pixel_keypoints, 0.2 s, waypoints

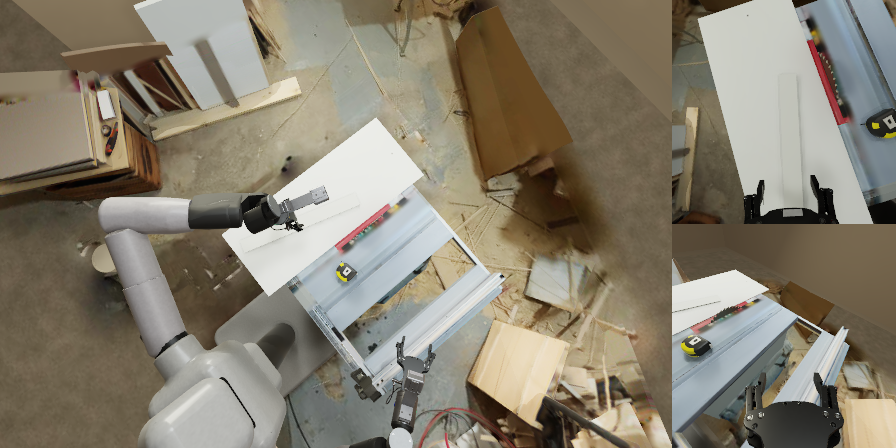R 237 356 984, 31 -73 60, 95 24 -19, 70. L -131 -29 1083, 19 -1 98, 39 92 -6, 70. Camera 1201, 0 -14 -99

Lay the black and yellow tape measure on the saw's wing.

R570731503559665510589675509 L443487487464507488452465487
